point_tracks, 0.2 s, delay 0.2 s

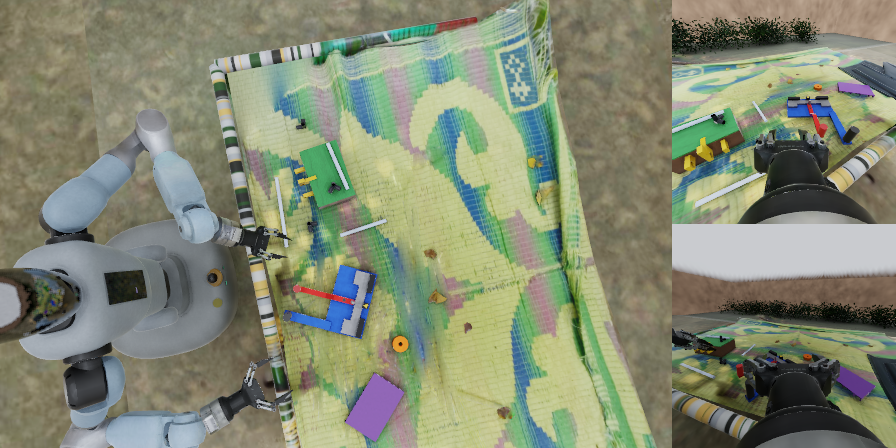R -147 429 1158, 85 -43 31, 48 87 -11, 104. L -153 77 1269, 75 24 62, -25 97 -8, 53. Camera 1429, 0 -9 -100
0: (246.9, 395.9, 1.122)
1: (275.2, 353.2, 1.165)
2: (295.1, 392.3, 1.152)
10: (254.6, 239.9, 1.195)
11: (284.6, 259.5, 1.266)
12: (290.6, 237.0, 1.272)

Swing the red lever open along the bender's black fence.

10: (262.2, 273.3, 1.203)
11: (286.4, 292.1, 1.285)
12: (294.0, 271.3, 1.293)
